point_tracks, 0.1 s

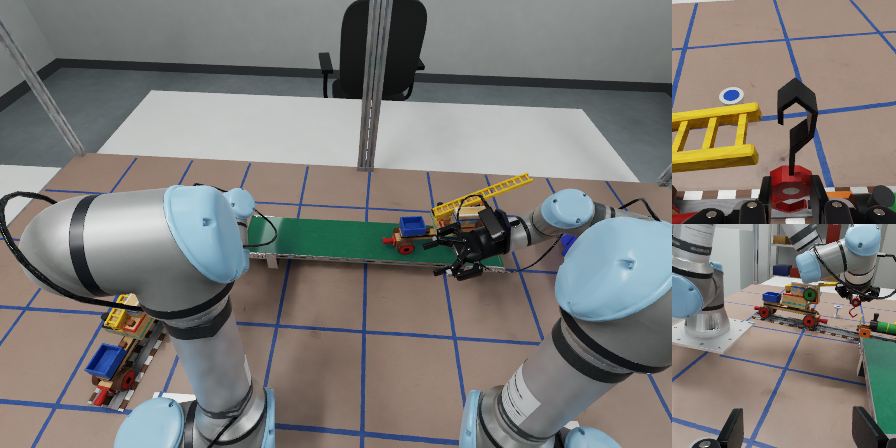R 227 86 838, -94 32 12, -19 -78 60, 72. L -448 48 980, -74 32 59, 22 -72 66, 29. Camera 897, 1 -67 -74
0: (479.4, 244.3, 0.824)
1: (437.0, 276.2, 0.811)
2: (423.7, 244.1, 0.866)
10: (198.9, 228.0, 0.909)
11: (181.6, 234.7, 0.996)
12: (172.6, 247.9, 0.964)

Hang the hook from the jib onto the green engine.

0: (479.5, 244.3, 0.824)
1: (437.1, 276.2, 0.811)
2: (423.8, 244.1, 0.866)
10: (196.8, 232.4, 0.899)
11: (176.9, 242.7, 0.977)
12: (173.1, 248.2, 0.963)
